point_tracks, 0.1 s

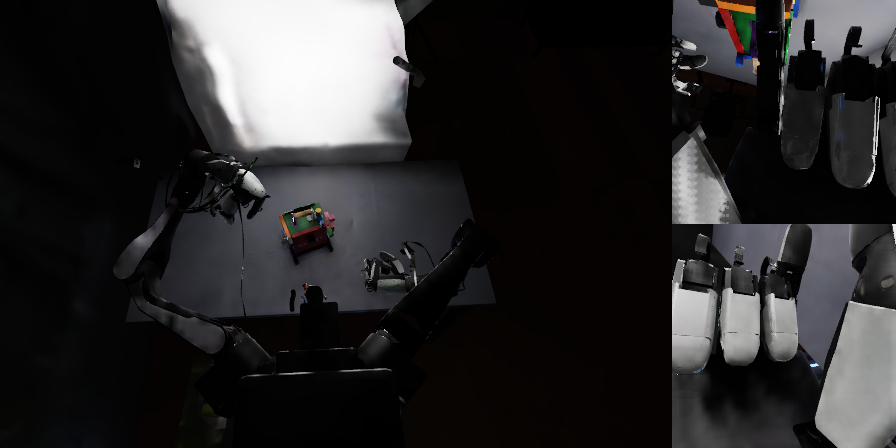R 124 114 1200, -36 -31 88, 89 -39 23, 34, tips 39 104 71, 42 44 77, 24 76 9, 40 74 -4, 55 72 -17. L -287 -19 1113, 2 96 27, 65 -22 73, 52, tips 29 -110 76, 31 -33 78, 19 -71 12, 33 -72 -1, 47 -71 -13. Camera 1194, 1 -48 -88
0: (393.1, 275.3, 1.094)
1: (367.3, 262.8, 1.194)
2: (382.0, 255.8, 1.206)
3: (0.039, 0.104, 0.071)
4: (0.042, 0.044, 0.077)
5: (0.024, 0.076, 0.009)
6: (0.040, 0.074, -0.004)
7: (0.055, 0.072, -0.017)
10: (236.1, 177.5, 1.080)
11: (249.8, 215.1, 1.139)
12: (229.7, 220.2, 1.086)
13: (0.029, -0.110, 0.076)
14: (0.031, -0.033, 0.078)
15: (0.019, -0.071, 0.012)
16: (0.033, -0.072, -0.001)
17: (0.047, -0.071, -0.013)

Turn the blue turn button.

0: (393.1, 275.2, 1.094)
1: (366.5, 263.1, 1.193)
2: (382.7, 255.5, 1.207)
4: (0.042, 0.045, 0.077)
7: (0.055, 0.073, -0.017)
10: (233.2, 177.9, 1.079)
11: (248.1, 215.1, 1.141)
12: (226.4, 220.9, 1.084)
13: (0.029, -0.110, 0.075)
14: (0.032, -0.033, 0.078)
